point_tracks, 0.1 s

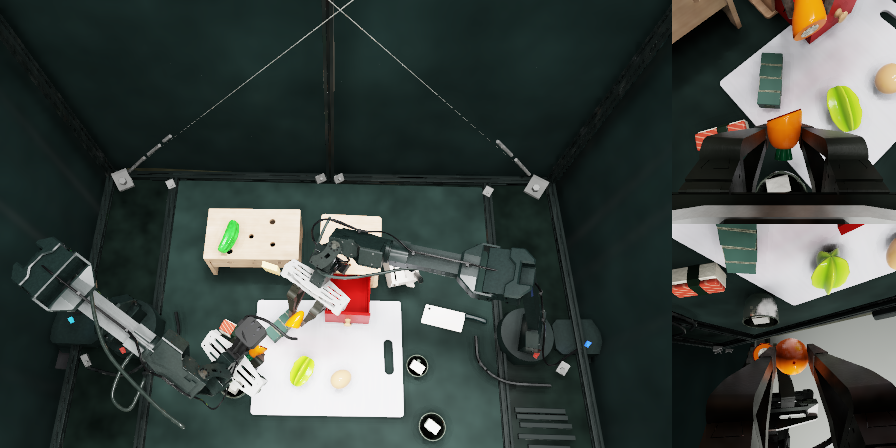R -79 198 1174, -40 79 47, 81 54 -23, 25. L -172 273 1167, 37 -5 93, 73 63 -26, 26. Camera 1300, 0 -41 -91
0: (320.8, 274.5, 1.118)
1: (290.9, 310.2, 1.179)
2: (307.6, 322.4, 1.169)
10: (223.2, 368.5, 1.055)
11: (262.5, 359.5, 1.161)
12: (247.5, 344.7, 1.173)

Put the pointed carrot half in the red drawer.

0: (327.7, 266.4, 1.121)
1: (306.4, 302.9, 1.193)
2: (319.6, 310.3, 1.186)
10: (220.8, 356.8, 1.058)
11: (257.5, 347.8, 1.166)
12: (246.6, 337.1, 1.174)
